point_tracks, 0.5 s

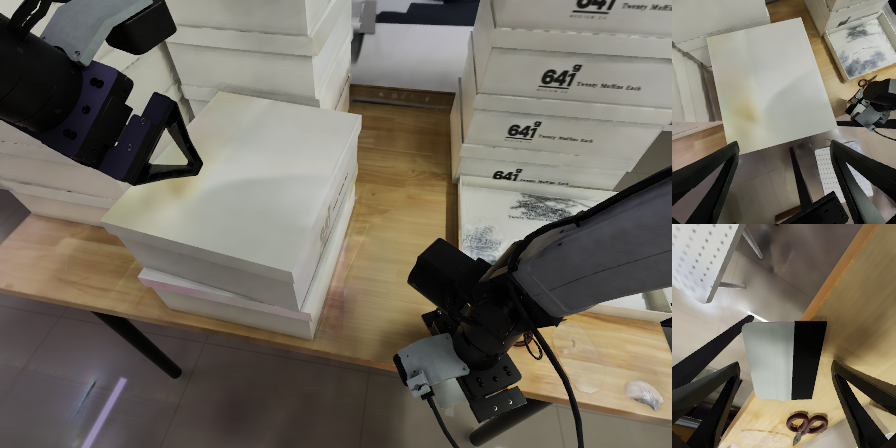R 178 211 517, 3 64 77, -33 -72 61, 98. L -172 -73 331, 29 19 94, 85 39 -35, 98. Camera 553, -3 -64 -77
0: (483.1, 337.1, 0.425)
1: (483.3, 412.9, 0.481)
2: (438.9, 333.1, 0.554)
10: (-3.8, 65.7, 0.219)
11: (195.5, 165.5, 0.311)
12: (109.1, 125.9, 0.352)

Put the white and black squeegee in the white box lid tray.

0: (483.1, 341.5, 0.431)
1: (483.4, 416.3, 0.487)
2: (440.0, 336.7, 0.560)
10: (-3.2, 65.5, 0.219)
11: (195.7, 165.3, 0.311)
12: (109.3, 125.9, 0.352)
